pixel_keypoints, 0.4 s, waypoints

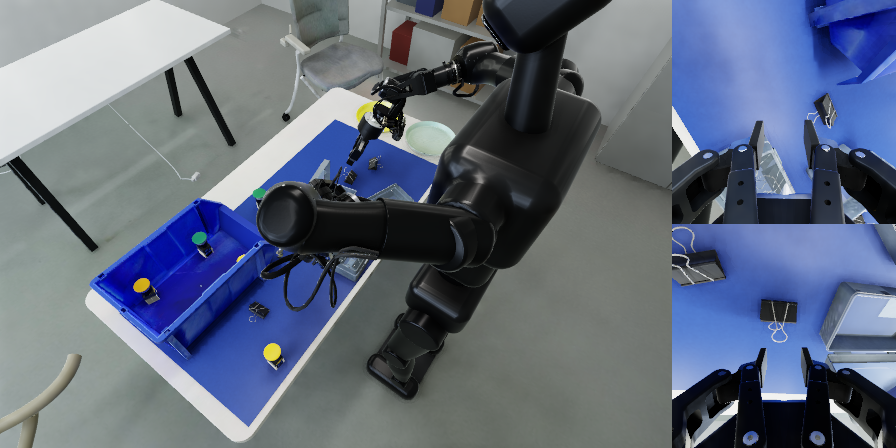R 51 -214 1235, -40 58 71, -25 68 -69, 38. L -62 80 974, -26 42 87, -59 -78 20, 37. Camera 957, 0 -60 -80

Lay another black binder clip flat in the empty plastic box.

R530361501517395502513410502 L457547490433569470448600467
